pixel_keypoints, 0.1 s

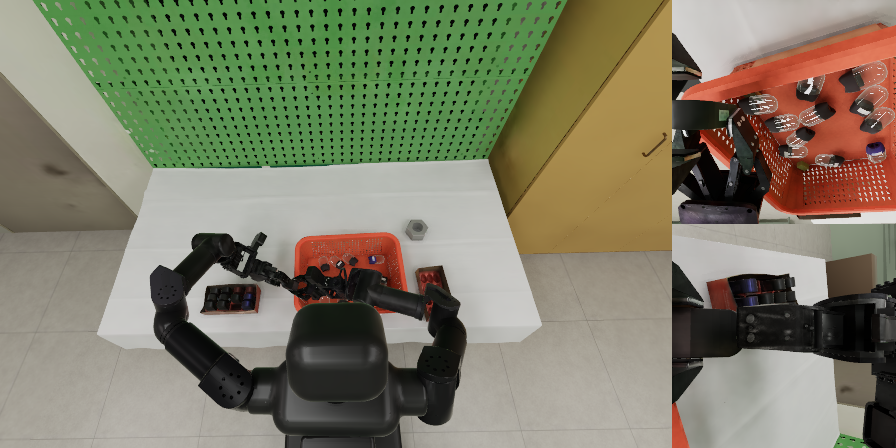R -160 237 1311, -86 5 51, 25 -83 50, 36. L -201 218 1293, 74 49 46, 63 -26 -73, 53. Camera 1403, -2 -53 -85

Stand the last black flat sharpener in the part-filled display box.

R485594500457596507459589493 L420566500451585503443588496
